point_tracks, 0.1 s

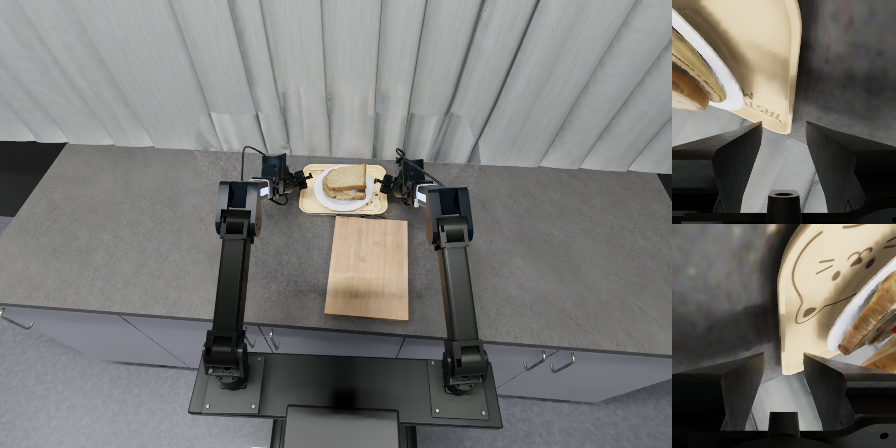R 178 -124 1255, -29 -14 95, -91 -27 -32, 33. L -125 -140 1264, 36 -16 92, -89 22 39, 36. Camera 996, -2 -57 -82
0: (405.0, 189.3, 1.141)
1: (395.3, 189.8, 1.264)
2: (381.6, 185.1, 1.247)
10: (281.9, 185.1, 1.154)
11: (292.5, 185.1, 1.275)
12: (306.5, 180.8, 1.253)

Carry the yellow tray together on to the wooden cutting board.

0: (404.7, 189.9, 1.143)
1: (395.0, 190.4, 1.265)
2: (381.5, 185.7, 1.248)
10: (281.6, 187.2, 1.158)
11: (291.8, 188.0, 1.279)
12: (305.8, 183.6, 1.258)
